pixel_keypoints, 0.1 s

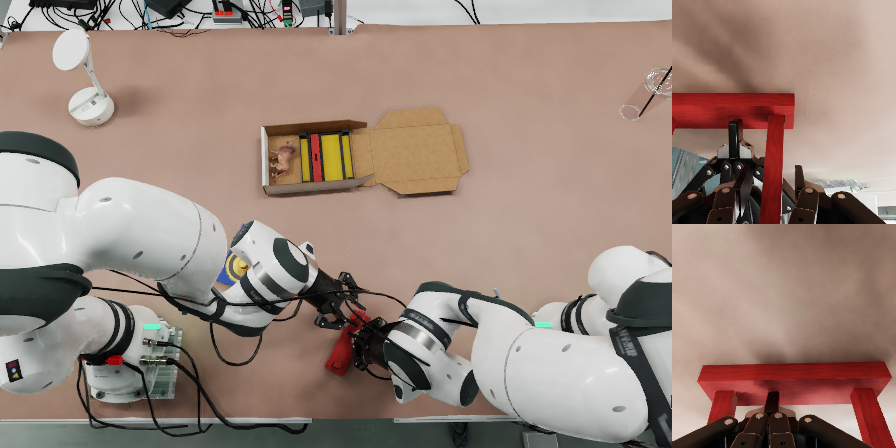R 40 273 971, -54 -1 84, -49 82 -30, 0. L 49 216 937, 67 56 49, 47 -83 30, 40. Camera 1037, -1 -34 -94

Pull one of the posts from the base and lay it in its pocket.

R546685508517659507513670507 L486600500525621499516651501
